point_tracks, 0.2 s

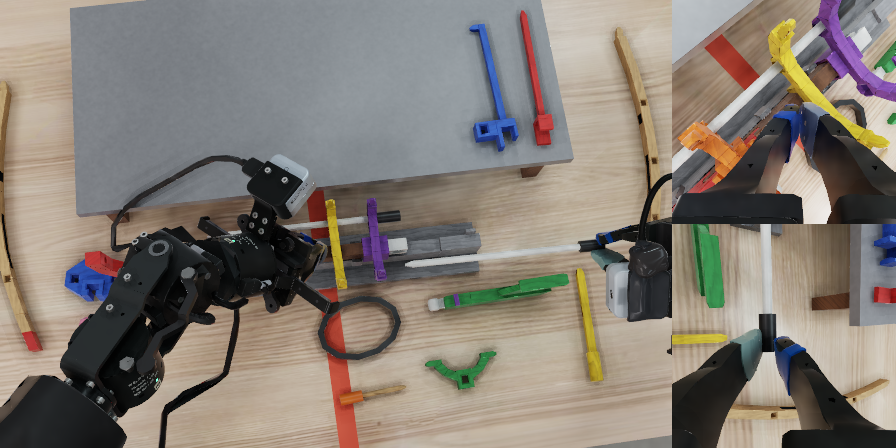R 259 22 760, -55 -19 81, -7 -96 -27, 10. L -18 27 774, 57 -7 82, 75 45 -49, 0. Camera 824, 0 -26 -97
0: (719.7, 276.7, 0.662)
1: (602.1, 261.1, 0.764)
2: (602.8, 231.5, 0.756)
10: (236.1, 266.1, 0.676)
11: (325.7, 256.5, 0.770)
12: (310.7, 247.1, 0.779)

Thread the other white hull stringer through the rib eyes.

0: (708.6, 279.3, 0.670)
1: (594.2, 257.9, 0.771)
2: (594.6, 238.6, 0.765)
10: (235.8, 266.3, 0.677)
11: (325.6, 256.6, 0.770)
12: (310.7, 247.1, 0.779)
